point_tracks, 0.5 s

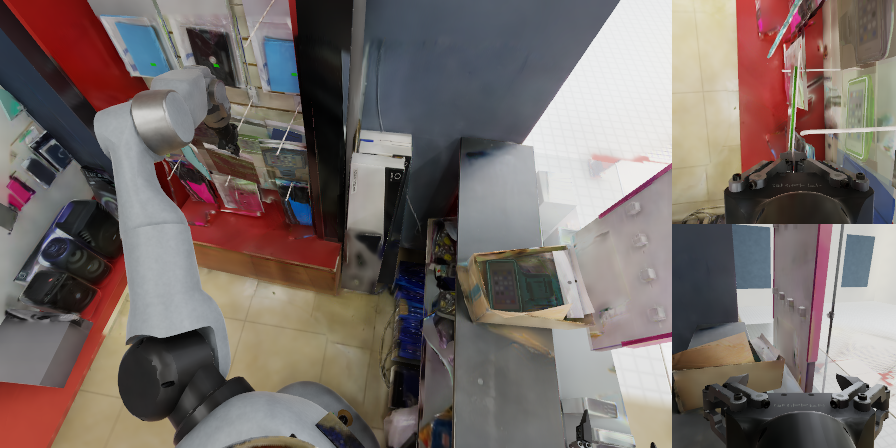R 489 348 578, 45 -62 64, 89 39 -25, 102. L -320 -224 1091, 4 35 93, 21 -92 34, 2. Camera 858, 0 -51 -86
0: (625.8, 505.6, 0.501)
1: (581.3, 406.5, 0.593)
2: (658.3, 444.8, 0.563)
10: (224.9, 132.9, 0.979)
11: (238.9, 152.4, 1.095)
12: (236.8, 158.3, 1.087)

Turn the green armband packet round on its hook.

10: (225.0, 130.4, 0.972)
11: (238.9, 150.6, 1.087)
12: (237.0, 155.9, 1.080)
